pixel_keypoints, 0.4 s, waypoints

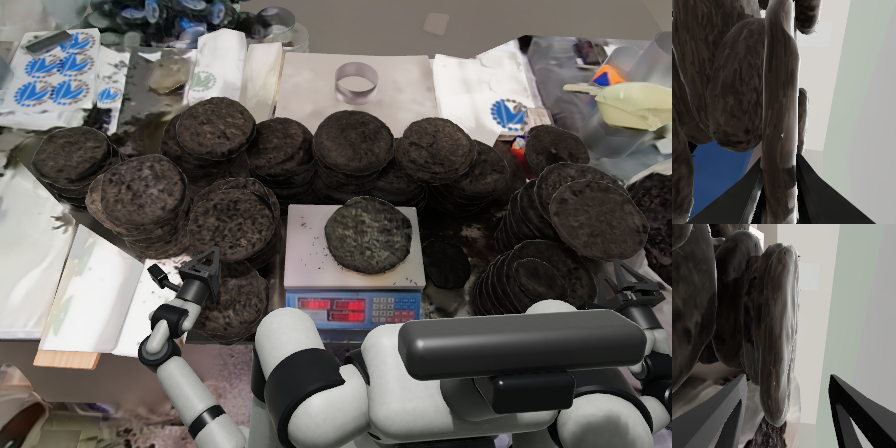R 575 99 839, -7 -79 61, 4 -61 -79, 51. L -273 67 908, 24 -73 64, 8 -64 -77, 17. Camera 1079, 5 -50 -87

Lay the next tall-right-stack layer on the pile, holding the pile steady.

R807658520771589515789566523 L354611497378540504379547489
